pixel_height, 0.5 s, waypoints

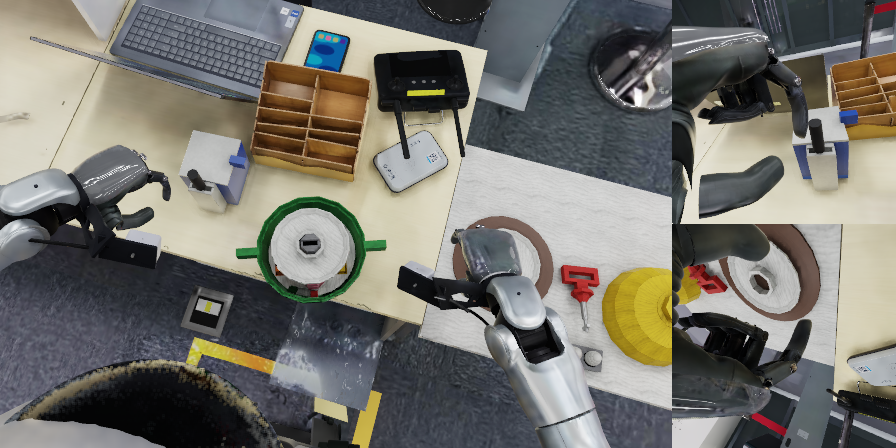R 212 897 199, 0 100 2, -14 -2 99, 61, tips 73 116 91, 20 178 113, 8 114 53, -11 115 52, -33 111 53. L -279 793 270, 35 94 -4, -73 25 -63, 24, tips 46 -113 92, 15 -139 114, -6 -101 57, -21 -103 55, -45 -99 55. Camera 1002, 0 96 29, 100 0 0

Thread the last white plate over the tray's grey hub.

R510275061498543500505t500500500i500500500 L157204209500500500502t500500500i500500500
